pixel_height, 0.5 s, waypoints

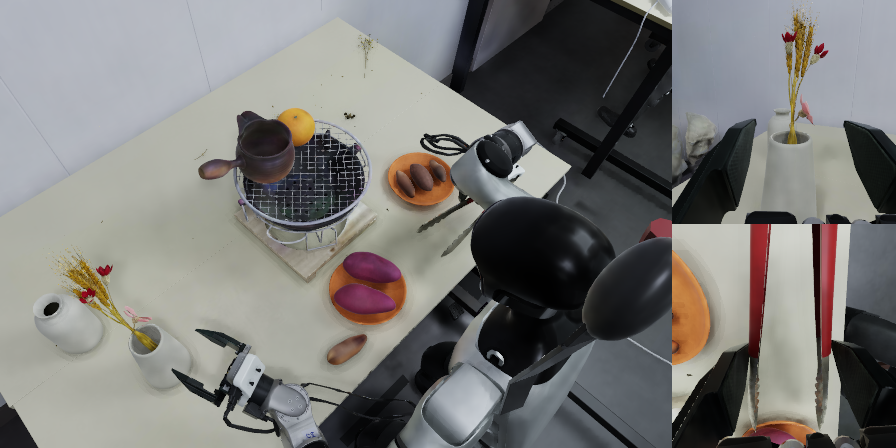R 288 823 566, 0 100 1, 59 1 -80, 54. L -211 728 238, -88 -31 37, 39 0 92, 62. Camera 908, 1 84 54, 100 -1 0

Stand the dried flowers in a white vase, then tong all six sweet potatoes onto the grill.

R489190126509506487480 L190351180500500500501
